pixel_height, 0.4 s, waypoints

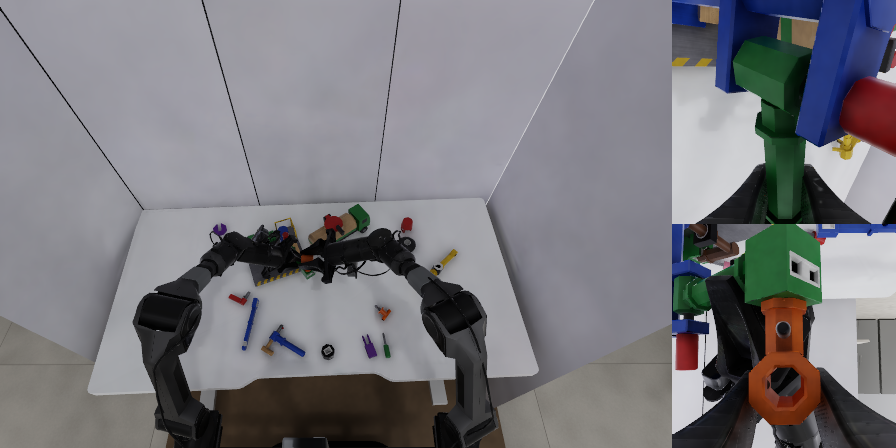R -83 870 475, -89 46 8, -7 4 -100, 30. L -108 935 508, 69 69 21, 58 -70 41, 18. Camera 1071, 0 83 56, 100 1 0

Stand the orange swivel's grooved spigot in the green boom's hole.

R305260200500500499515 L299261136500500500482
